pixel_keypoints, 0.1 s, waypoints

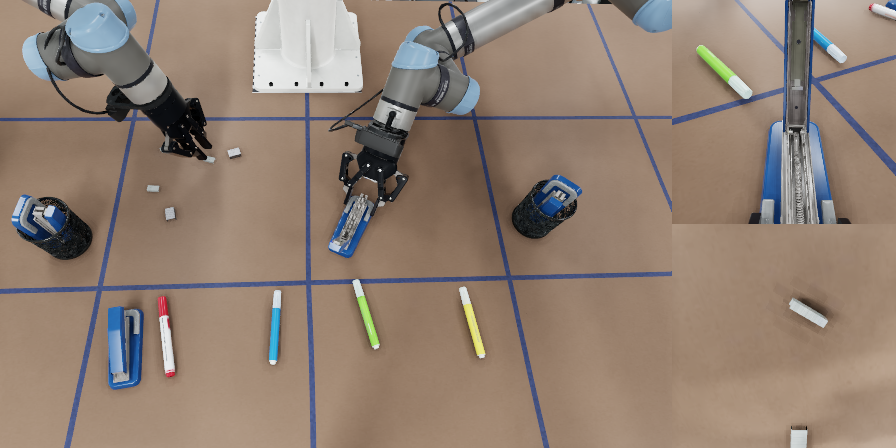R -281 -156 908, 29 48 83, 23 -88 42, 28. L 51 -38 893, -33 87 36, -91 -40 14, 57. Camera 807, 5 -42 -91

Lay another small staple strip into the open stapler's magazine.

R339342519368413516377383519 L545393501516468497532479504
